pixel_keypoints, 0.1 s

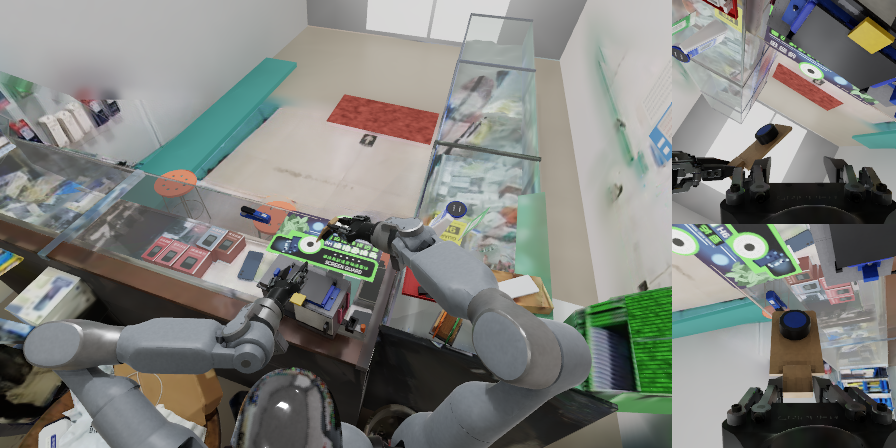R -6 -1 1027, -65 -16 75, -69 53 -49, 30. L -105 117 983, 26 -45 85, -88 25 40, 55. Camera 1154, 1 -67 -74

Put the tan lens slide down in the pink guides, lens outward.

R531536506504532501499539512 L445603500450567502475559498
